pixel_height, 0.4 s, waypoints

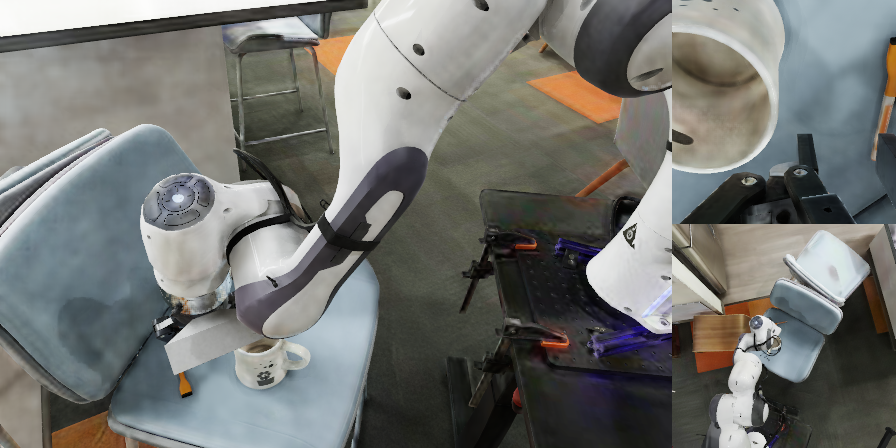R -178 624 409, -10 98 19, -88 0 -47, 36. Camera 750, 3 68 74, 100 -4 0

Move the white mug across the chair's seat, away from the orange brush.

R231327142478502489501
